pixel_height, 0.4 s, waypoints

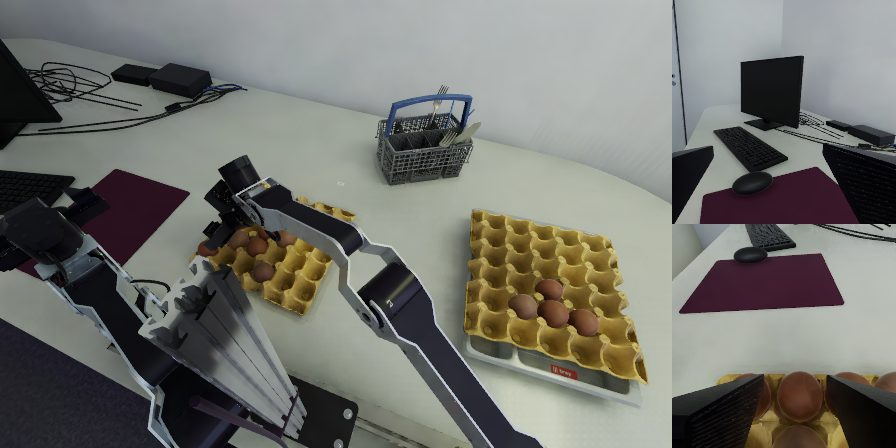R -265 546 431, -70 64 31, 41 1 91, 49. L -514 402 353, -76 2 65, 65 -2 76, 88. Camera 627, 0 79 62, 100 0 0

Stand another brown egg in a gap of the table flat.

R267195113498521497501 L036207226500500500500
